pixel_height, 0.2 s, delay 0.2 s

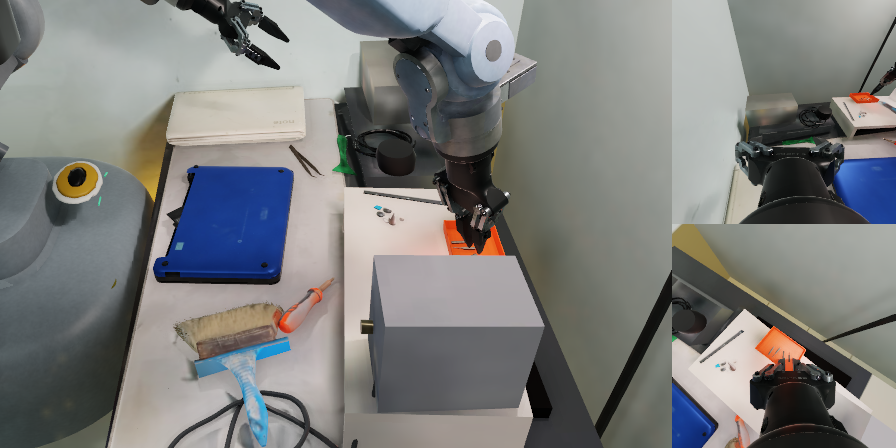R 174 548 616, 20 97 15, 62 -1 -79, 15. L -89 489 1039, 81 58 -7, -9 0 -100, 103. Camera 656, 0 64 77, 100 0 0

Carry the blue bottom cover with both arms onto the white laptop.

R420238108510504493521
